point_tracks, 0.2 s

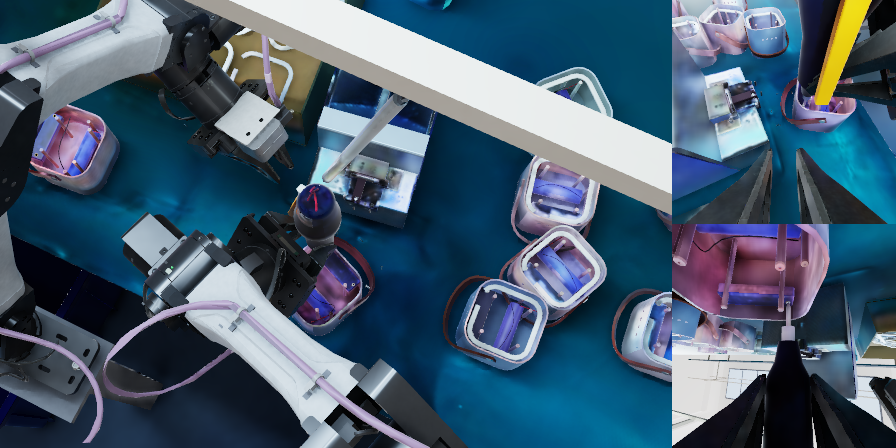R -23 18 990, 58 -33 74, -69 -69 23, 32. L -67 -66 1012, 61 66 43, -64 73 -22, 18. Camera 1090, 0 -25 -97
0: (244.9, 280.3, 0.901)
1: (331.6, 256.0, 0.984)
2: (299.5, 223.5, 0.996)
10: (206.2, 89.9, 0.961)
11: (266.4, 178.4, 1.008)
12: (288.0, 154.7, 1.016)

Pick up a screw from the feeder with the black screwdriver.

0: (247.0, 273.0, 0.864)
1: (324.9, 238.1, 0.952)
2: (312.1, 225.3, 0.957)
10: (206.3, 90.0, 0.961)
11: (266.5, 178.5, 1.008)
12: (288.1, 154.8, 1.016)
